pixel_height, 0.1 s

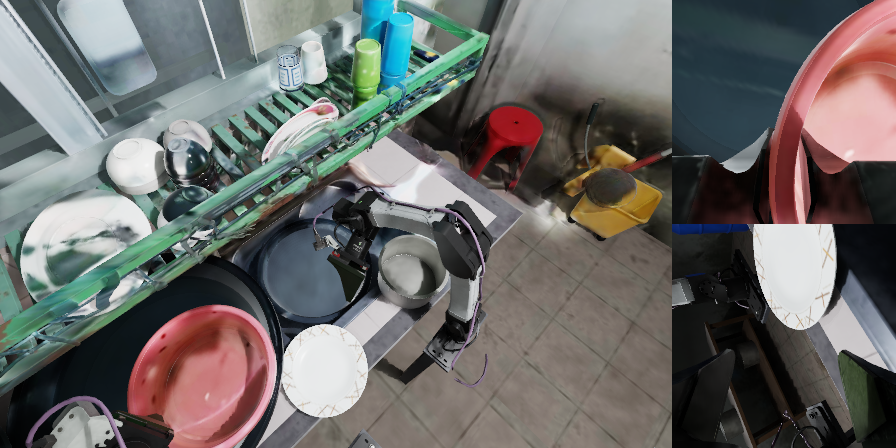R 35 835 323, -46 52 -72, 12 84 53, 86. L -321 681 22, -48 66 57, 59 -24 77, 19. Camera 966, 0 84 54, 100 0 0

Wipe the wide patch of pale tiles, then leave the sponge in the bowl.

R348278147521512512501 L150425285500500500481
